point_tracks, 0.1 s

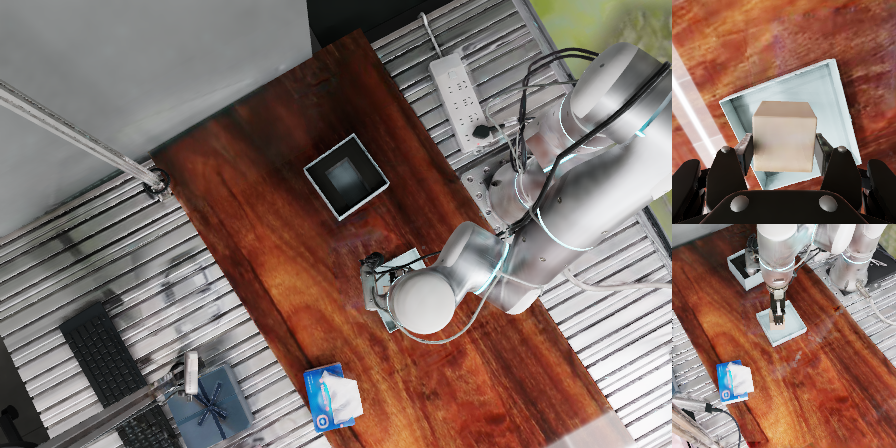R 140 166 1397, 0 10 100, -14 -99 10, 57. Camera 1503, 0 -9 -100
0: (404.2, 298.8, 1.278)
1: (400.9, 314.7, 1.393)
2: (395.9, 280.7, 1.401)

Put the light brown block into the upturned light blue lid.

0: (403.9, 297.4, 1.292)
1: (400.3, 309.3, 1.409)
2: (396.6, 283.0, 1.415)
